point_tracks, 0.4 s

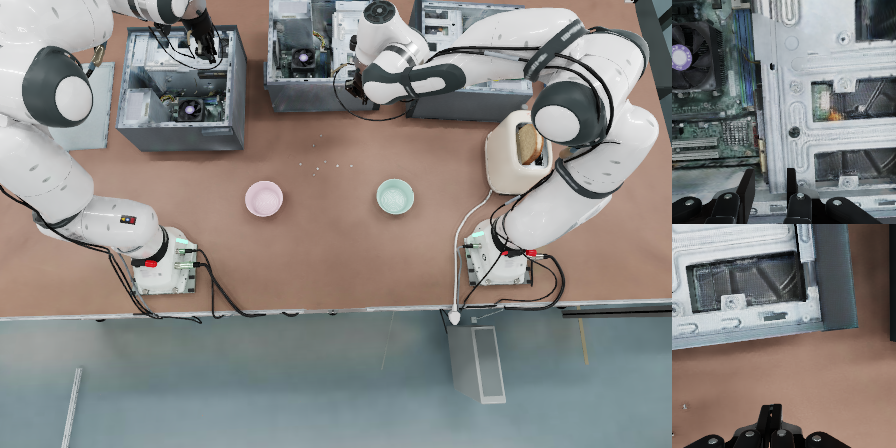R 90 -386 1127, 0 21 98, 100 7 -1, 5. L -380 -518 1114, 0 27 96, 4 -96 27, 27. Camera 1144, 1 -26 -97
0: (368.4, 76.6, 1.009)
1: (360.9, 99.8, 1.127)
2: (369.0, 100.3, 1.126)
10: (198.3, 24.5, 0.999)
11: (213.5, 49.4, 1.121)
12: (211.5, 62.0, 1.108)

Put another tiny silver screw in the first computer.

0: (378.9, 55.5, 0.986)
1: (370.5, 82.5, 1.103)
2: (377.1, 82.9, 1.103)
10: (208.9, 36.3, 0.990)
11: (222.7, 59.9, 1.112)
12: (220.8, 72.8, 1.100)
